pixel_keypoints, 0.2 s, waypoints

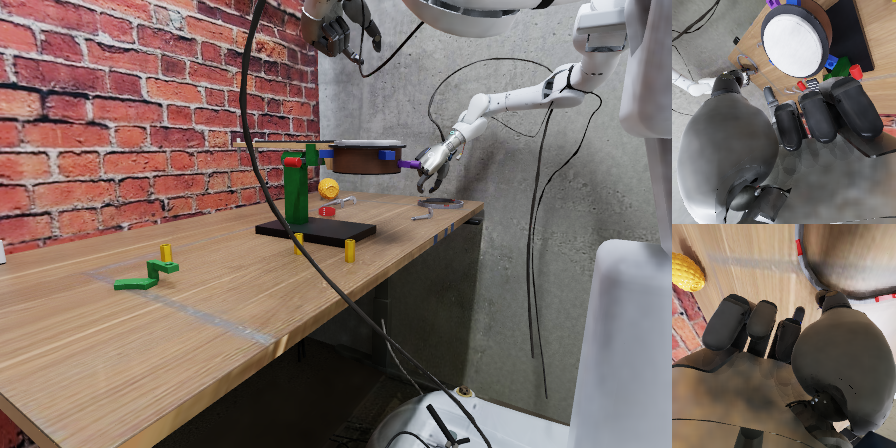R 324 -118 1362, -14 74 66, 96 -6 27, 23, tips -63 -146 228, -60 -176 226, -30 -140 134, -6 -137 139, 10 -146 127. L 63 -335 751, 67 62 42, -66 24 71, 33, tips -60 149 218, -59 192 219, -28 153 120, -7 157 116, 12 161 110. Camera 242, 0 -98 -22

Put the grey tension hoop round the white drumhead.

R597420516580461514593460516t500500500i500501500m500500500 L491171500521260503543236497t500500500i500499500m500500500r500500500
